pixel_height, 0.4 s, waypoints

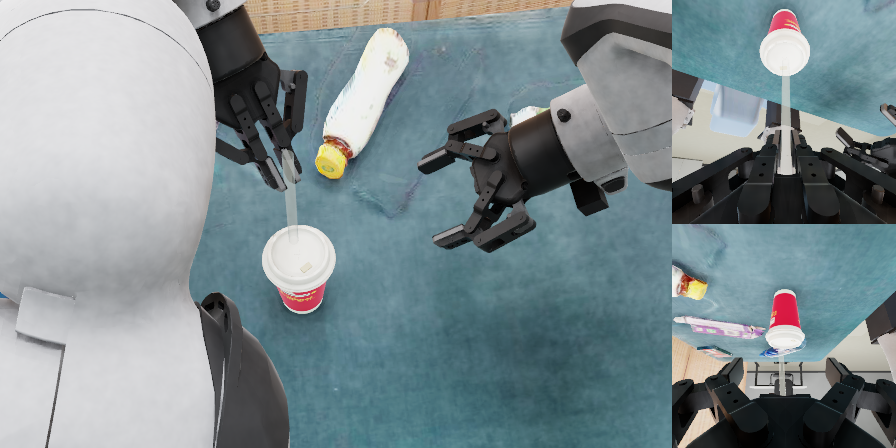R 105 689 395, -79 60 -10, 12 0 -99, 85. L -55 613 390, 40 73 -55, 81 -1 59, 10. Camera 897, 0 88 47, 100 0 0

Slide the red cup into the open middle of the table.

R433205207499500500501 L282175279499499499490
